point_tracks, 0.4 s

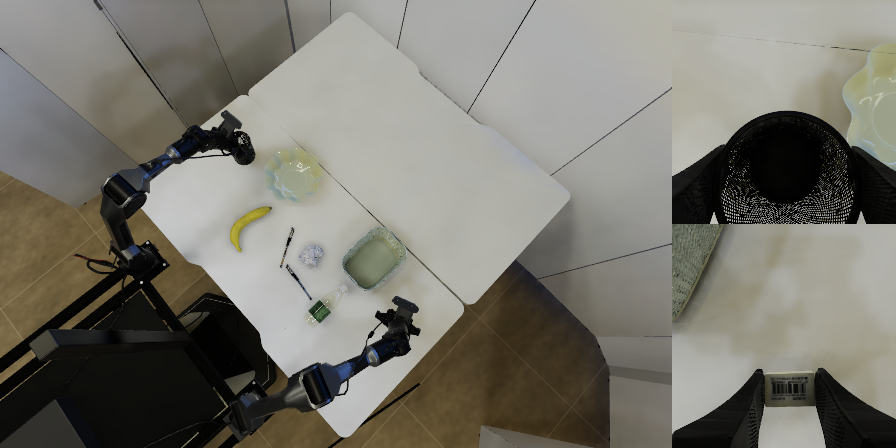R 203 300 1273, 15 -11 98, 92 39 -9, 32. L -328 -281 1336, 33 -14 93, 76 62 -18, 82. Camera 1364, 1 -28 -96
0: (397.9, 328.8, 1.155)
1: (390.1, 311.8, 1.276)
2: (404.9, 318.3, 1.271)
10: (219.7, 140.5, 1.224)
11: (251.6, 151.2, 1.327)
12: (230.5, 134.0, 1.345)

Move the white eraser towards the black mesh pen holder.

0: (397.6, 328.5, 1.153)
1: (394.4, 313.1, 1.271)
2: (400.1, 315.5, 1.269)
10: (219.7, 140.5, 1.224)
11: (247.4, 147.8, 1.330)
12: (234.6, 137.4, 1.341)
